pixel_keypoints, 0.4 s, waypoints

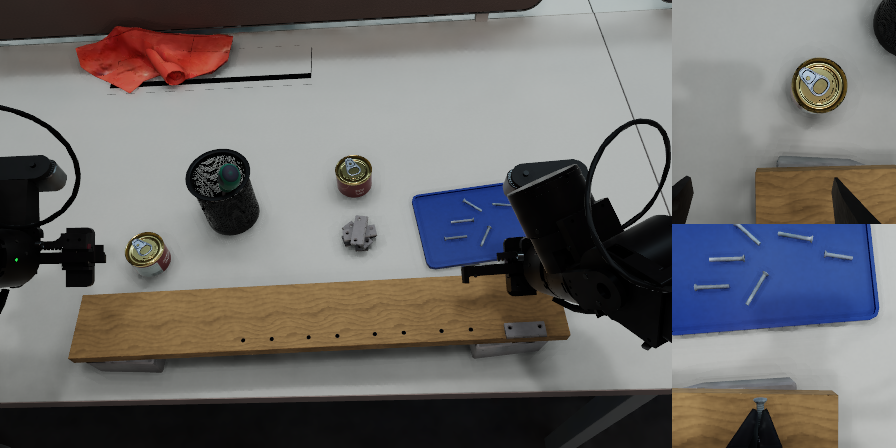R 217 45 648, 3 2 100, 100 -7 -3, 3. L -315 40 646, 7 6 100, 100 -2 -7, 66. Camera 691, -7 -53 -85

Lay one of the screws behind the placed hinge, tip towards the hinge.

R726606492681593494697592493 L158555502266552501190553502
